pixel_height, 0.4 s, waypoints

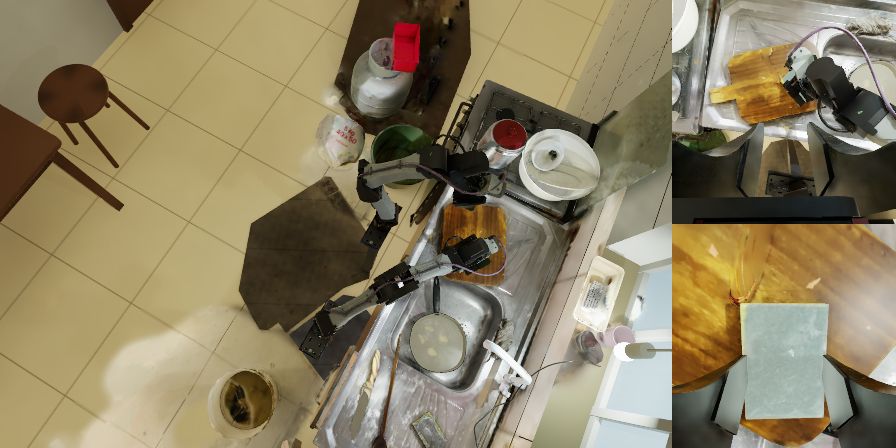R 509 1588 410, 60 73 31, 43 3 -90, 69. L 425 1223 493, 71 65 -25, -34 1 -94, 44. Camera 1638, 0 95 32, 100 0 0

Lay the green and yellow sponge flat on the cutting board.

R469257050500500500518 L474201415500500500499
